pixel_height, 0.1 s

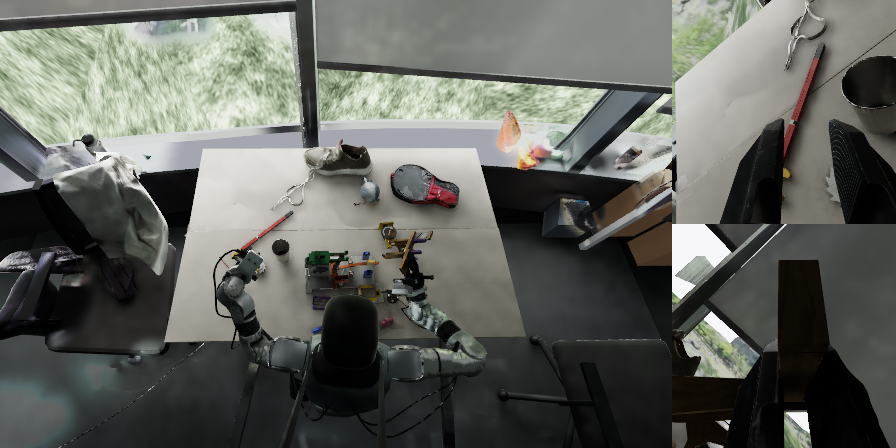R 227 917 374, -26 -53 81, 72 -67 -20, 11. L -233 1000 413, 21 43 88, 78 47 -42, 24. Camera 1154, 2 89 46, 100 -2 0

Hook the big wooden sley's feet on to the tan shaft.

R397258224504485484489 L255253153500500500501
